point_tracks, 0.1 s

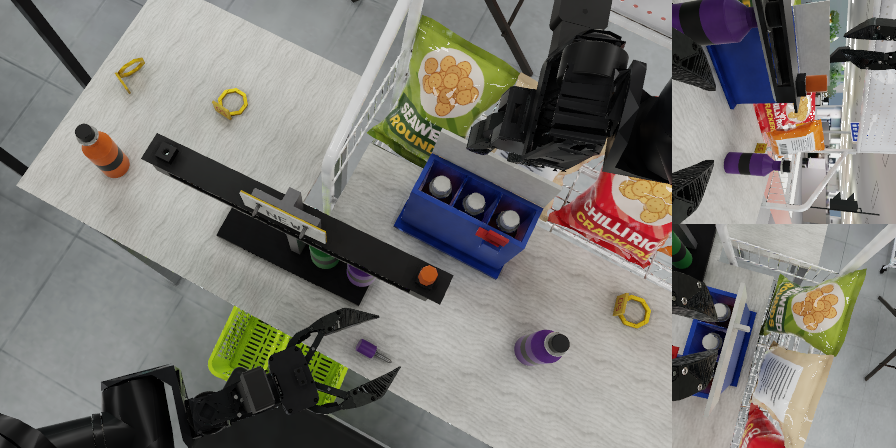R 198 -87 759, -2 7 100, 97 24 0, 32. L 73 161 854, 92 -32 22, 37 89 -25, 73. Camera 975, 0 -26 -96
0: (531.1, 131.0, 0.639)
1: (477.5, 147.3, 0.759)
2: (518.8, 157.7, 0.759)
10: (307.8, 374.8, 0.827)
11: (402.7, 374.0, 0.842)
12: (376.1, 310.4, 0.865)

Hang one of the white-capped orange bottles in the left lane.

0: (526.0, 173.9, 0.653)
1: (468.7, 185.3, 0.771)
2: (510.3, 187.2, 0.774)
10: (307.7, 374.6, 0.828)
11: (402.8, 374.2, 0.842)
12: (376.0, 310.1, 0.865)
